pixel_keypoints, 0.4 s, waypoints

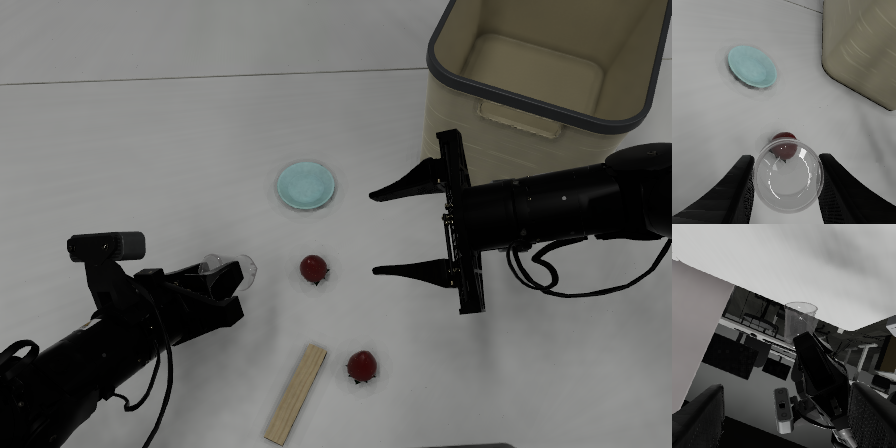R 48 9 562, -90 16 40, 10 98 -17, 64. L -122 51 606, 47 -37 80, 85 -6 -53, 35. Camera 689, 0 -52 -86

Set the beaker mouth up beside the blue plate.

R680482499546446500555584498 L331652496445546455416552470
